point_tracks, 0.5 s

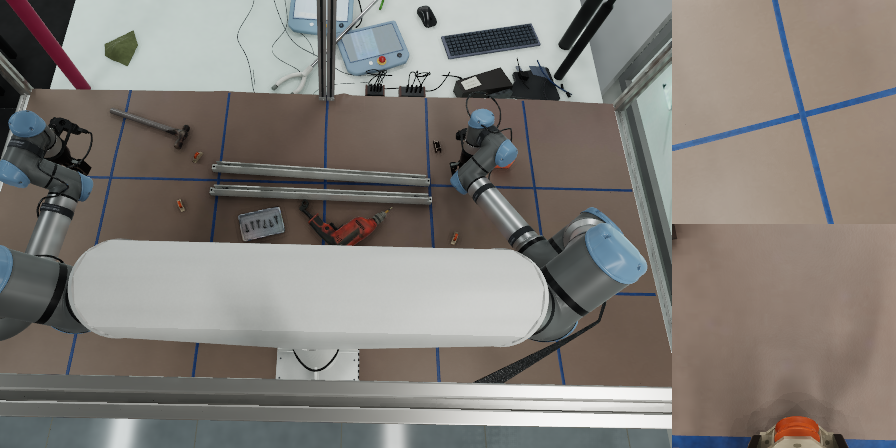R 485 -166 1760, 6 56 83, 100 -7 -3, 50. L -856 -175 1527, -13 29 95, 95 30 4, 88. Camera 1598, 2 -36 -93
0: (471.1, 158.2, 1.661)
1: (456.0, 180.3, 1.761)
2: (474.7, 179.1, 1.759)
10: (56.9, 154.5, 1.413)
11: (89.1, 175.4, 1.529)
12: (56.8, 165.3, 1.525)

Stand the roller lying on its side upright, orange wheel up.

0: (472.7, 173.0, 1.640)
1: (461.5, 180.3, 1.760)
2: (469.6, 180.6, 1.758)
